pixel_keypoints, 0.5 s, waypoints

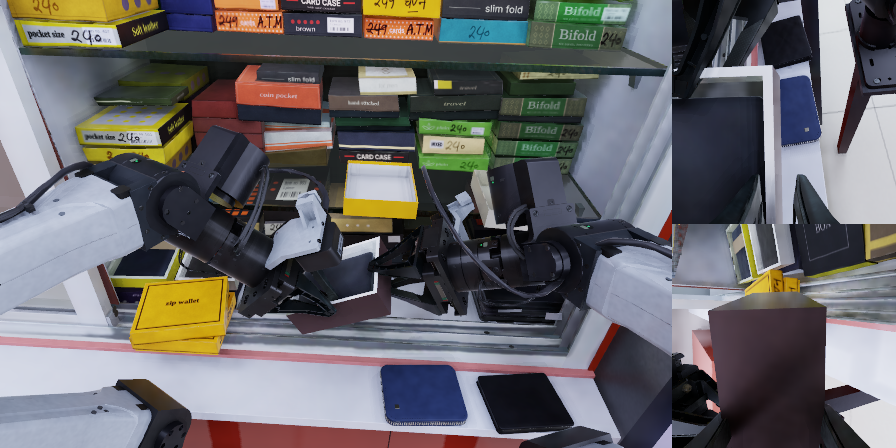R 63 65 527, -85 17 51, 46 72 52, 40. L -12 90 498, 77 52 38, -9 68 -73, 18. Camera 538, 2 -83 -55

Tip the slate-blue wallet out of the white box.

R648560495542558504561602497 L350506439446597460446556472
